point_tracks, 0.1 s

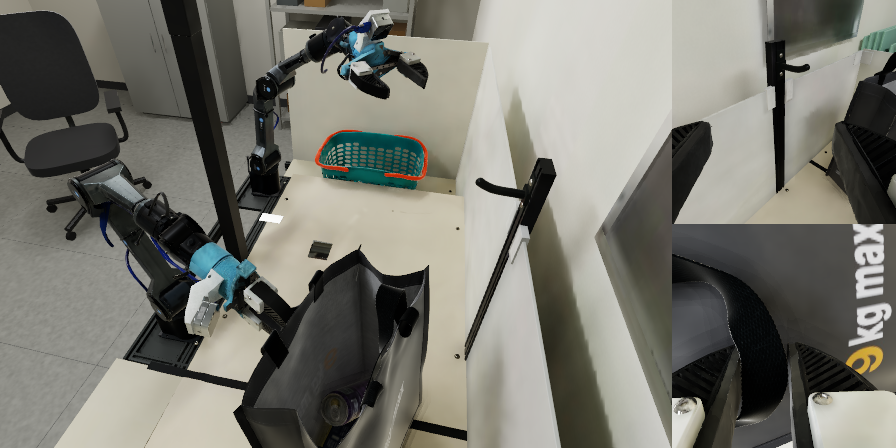R -69 163 608, 78 57 -26, -15 58 80, 27. L 132 -271 785, 47 68 -56, -88 32 -35, 78. Camera 825, 0 -75 -67
0: (234.5, 283.2, 0.640)
1: (291.8, 325.0, 0.590)
2: (289.8, 336.4, 0.627)
10: (371.4, 58.5, 0.852)
11: (382.5, 91.4, 0.768)
12: (423.2, 81.3, 0.802)

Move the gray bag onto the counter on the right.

0: (235.2, 284.6, 0.642)
1: (291.9, 330.1, 0.605)
2: (290.7, 335.0, 0.621)
10: (371.4, 58.5, 0.852)
11: (382.4, 91.4, 0.768)
12: (423.4, 81.3, 0.802)
